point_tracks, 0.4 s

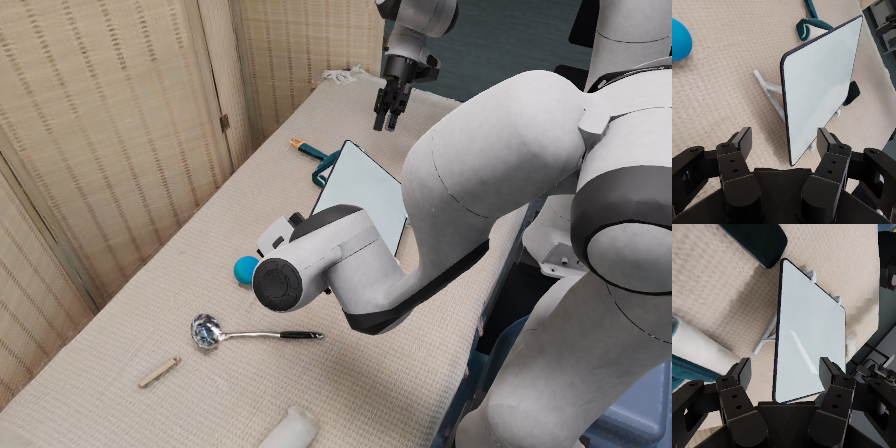R 115 -234 1234, -27 96 9, 32 17 -93, 64. L -16 62 974, 18 -5 98, 70 -69 -16, 61. Camera 959, 0 -65 -76
0: (398.3, 75.9, 1.224)
1: (377.4, 125.7, 1.273)
2: (391.6, 125.5, 1.195)
10: (313.4, 264.7, 0.856)
11: (342.8, 242.1, 0.967)
12: (312.4, 271.5, 0.980)

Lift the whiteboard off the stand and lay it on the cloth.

0: (396.8, 77.3, 1.235)
1: (375.6, 126.7, 1.282)
2: (388.5, 125.5, 1.202)
10: (314.9, 266.0, 0.867)
11: (341.5, 240.2, 0.978)
12: (313.4, 271.1, 0.992)
